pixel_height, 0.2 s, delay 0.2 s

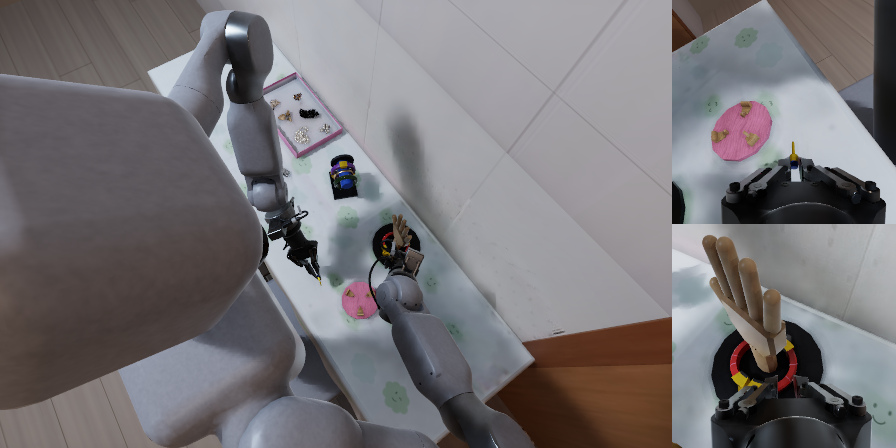R 199 1058 329, 19 80 57, 92 6 -38, 16. L -52 1046 261, 40 73 -55, -92 33 -23, 8. Camera 1105, 0 93 38, 100 0 0

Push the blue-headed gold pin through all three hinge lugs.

R406258041505467498499 L327273063516526481492
